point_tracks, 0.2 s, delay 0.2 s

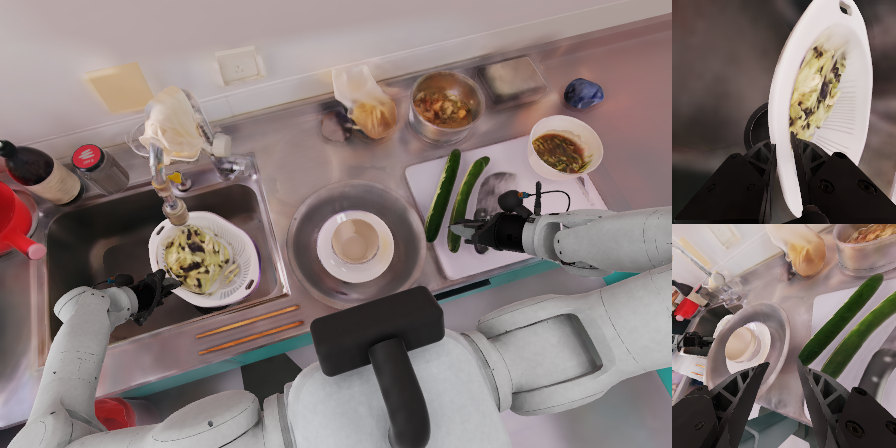R 258 2 851, -60 -10 79, 79 -20 58, 40. L -416 160 1047, 35 -9 93, 54 -79 -29, 15. Camera 1140, 0 -39 -92
0: (509.8, 231.3, 0.756)
1: (447.8, 227.7, 0.834)
2: (465.0, 222.1, 0.869)
10: (140.6, 297.0, 0.935)
11: (180.4, 280.0, 1.042)
12: (174.8, 289.8, 1.052)

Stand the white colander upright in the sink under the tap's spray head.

0: (509.8, 231.1, 0.756)
1: (447.8, 227.6, 0.834)
2: (465.0, 222.0, 0.868)
10: (147.4, 300.1, 0.964)
11: (184.5, 285.4, 1.073)
12: (181.4, 290.9, 1.079)
